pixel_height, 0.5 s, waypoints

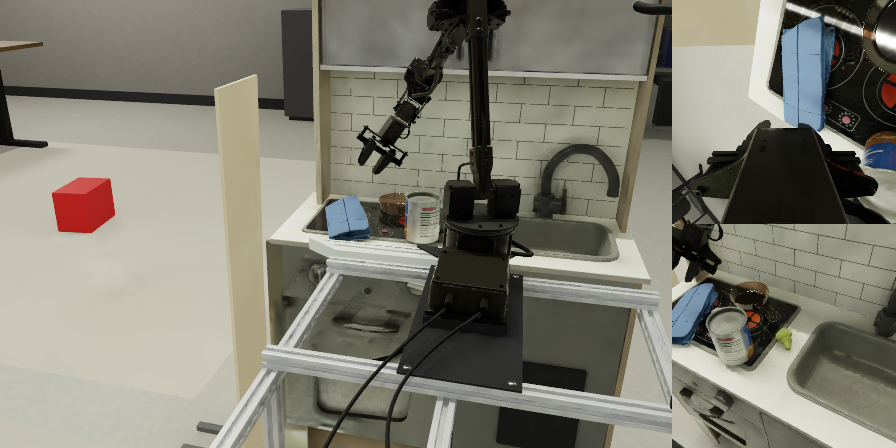R 63 322 1121, -56 82 -9, 82 57 3, 26. Camera 451, 0 37 93, 100 0 0

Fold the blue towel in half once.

R369159137506499499501
